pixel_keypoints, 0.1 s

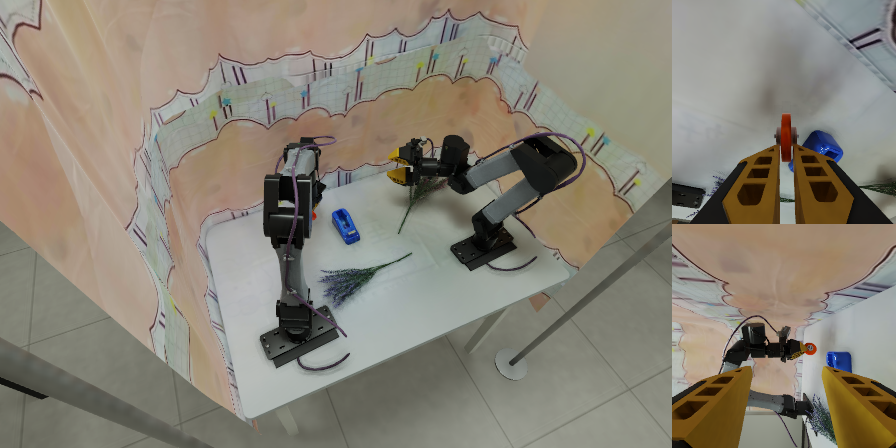R 168 -177 1142, -99 -6 11, 6 54 84, 65. L -81 -44 1153, 1 55 84, 57 -69 45, 8. Camera 983, 0 -60 -80

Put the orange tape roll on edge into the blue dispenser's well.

R595416500556396497554428503 L486434482490465486486471492
